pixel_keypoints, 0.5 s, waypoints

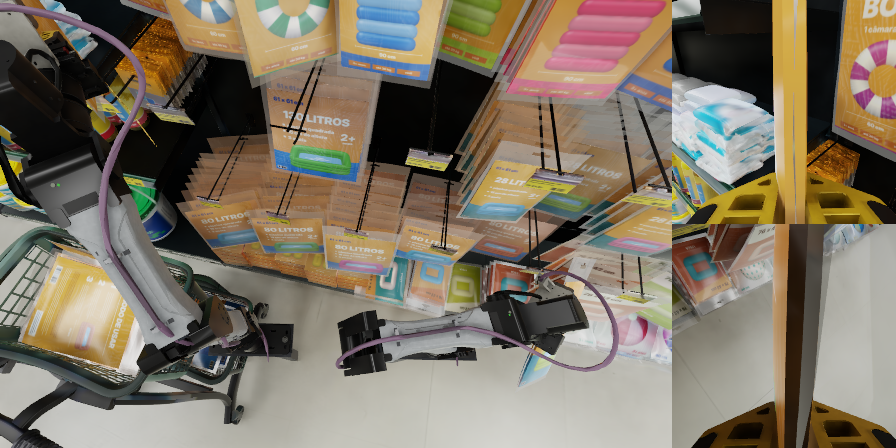R 452 225 704, 71 26 65, 57 31 -76, 12. L -398 -246 444, -46 -82 34, 89 -42 18, 8. Camera 1736, -1 -42 -91

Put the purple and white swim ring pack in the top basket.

R690650500703651494713659507 L217329457201216429185224432
